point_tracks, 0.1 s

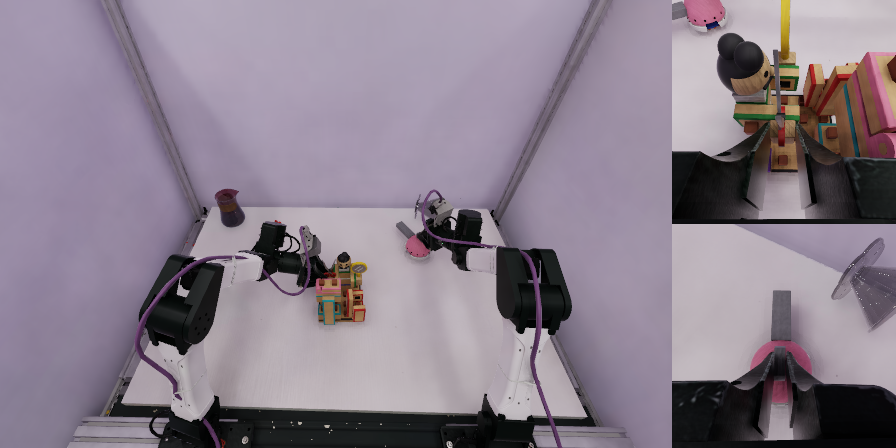R 280 33 996, -46 -35 81, 87 -36 34, 11. L -19 150 856, 97 17 16, 0 69 -72, 24. Camera 825, -1 -70 -71
0: (449.4, 249.4, 0.898)
1: (417.8, 235.8, 0.990)
2: (425.0, 232.3, 1.001)
10: (286.8, 271.1, 0.836)
11: (329.2, 283.5, 0.840)
12: (329.4, 270.9, 0.872)

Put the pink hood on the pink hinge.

0: (448.4, 259.4, 0.908)
1: (418.5, 247.9, 1.007)
2: (423.1, 245.9, 1.015)
10: (285.3, 272.3, 0.837)
11: (327.6, 281.0, 0.853)
12: (327.6, 275.4, 0.868)
